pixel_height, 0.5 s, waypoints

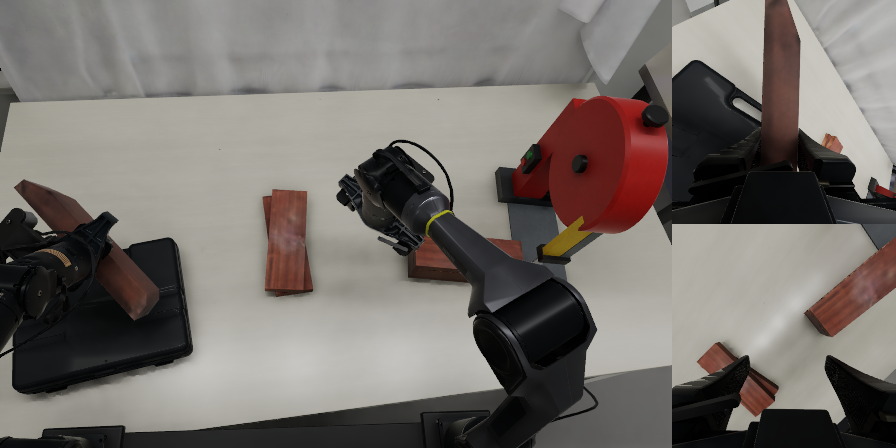R 148 725 365, 15 98 16, 73 0 -68, 99. L -301 702 288, 0 82 57, 63 -44 64, 40. Camera 869, 9 89 44, 99 -10 0

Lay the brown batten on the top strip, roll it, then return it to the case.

R316223123498431500500 L086293125472553536480
